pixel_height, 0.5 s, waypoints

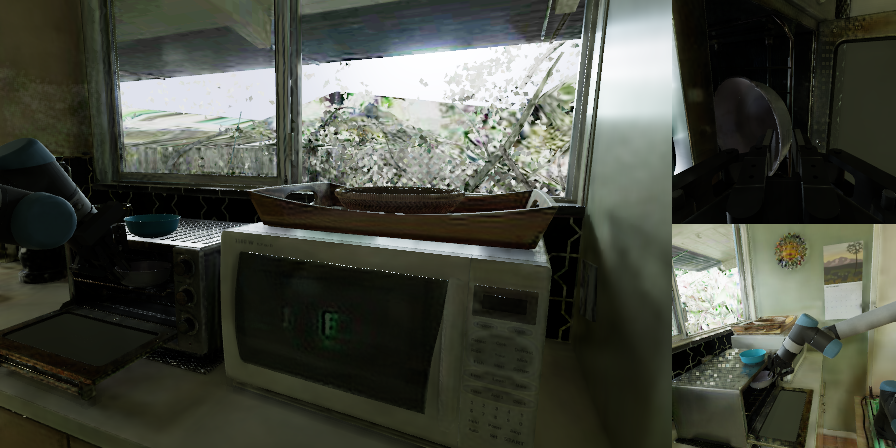R -456 232 786, 21 83 52, -31 56 -77, 17. Camera 428, 0 16 99, 100 -1 0

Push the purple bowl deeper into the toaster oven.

R123269195539501484501
